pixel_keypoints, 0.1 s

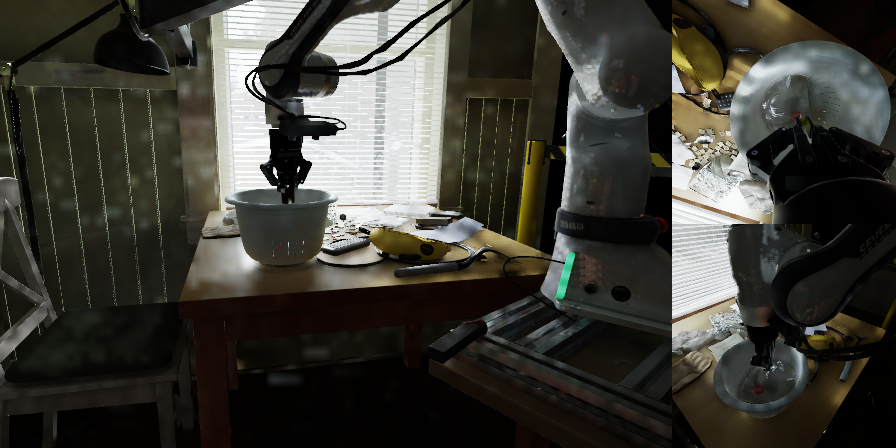R -113 -61 1012, 2 98 21, -77 15 -62, 15. Camera 322, 1 -98 -22

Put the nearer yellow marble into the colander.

R448437526454509522446512531
